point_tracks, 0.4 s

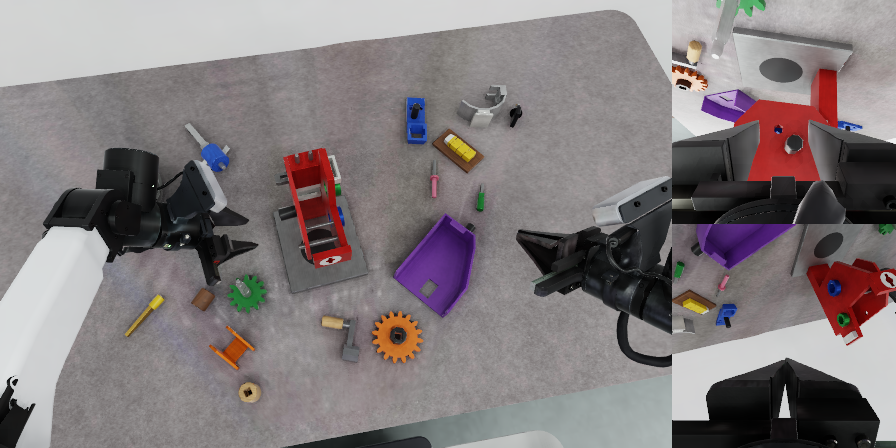R 225 17 520, -52 -35 78, -85 23 -47, 0. L -135 14 652, 68 9 73, -36 -82 44, 40. Camera 748, 0 -39 -92
0: (632.3, 284.3, 0.426)
1: (531.5, 236.1, 0.524)
2: (520.5, 240.4, 0.515)
10: (168.2, 226.5, 0.564)
11: (240.1, 217.0, 0.665)
12: (251.1, 250.6, 0.639)

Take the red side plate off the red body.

0: (632.1, 284.1, 0.426)
1: (531.3, 236.0, 0.524)
2: (520.3, 240.2, 0.515)
10: (170.6, 214.1, 0.575)
11: (252.0, 197.3, 0.654)
12: (259.8, 234.1, 0.630)
